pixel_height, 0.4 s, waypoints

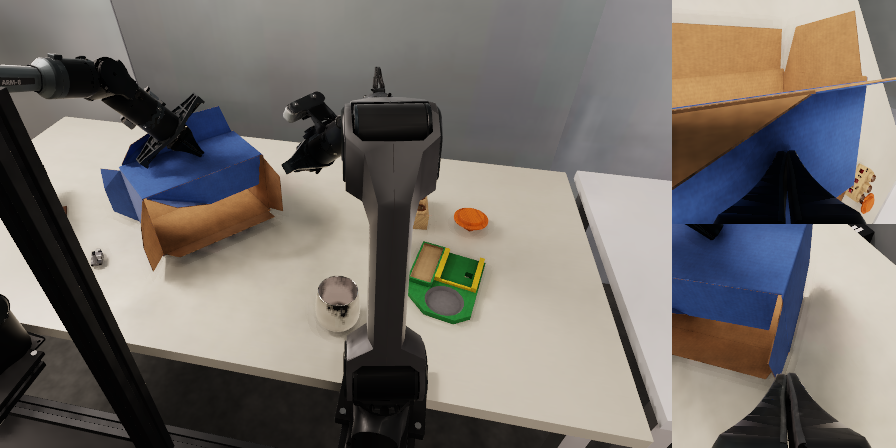R -68 472 743, -59 68 43, 63 6 77, 0. L -271 473 791, 45 81 37, 64 -58 50, 0. Camera 630, 1 64 77, 100 -1 0

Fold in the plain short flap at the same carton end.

R303173122506490499500 L196156147496500502500
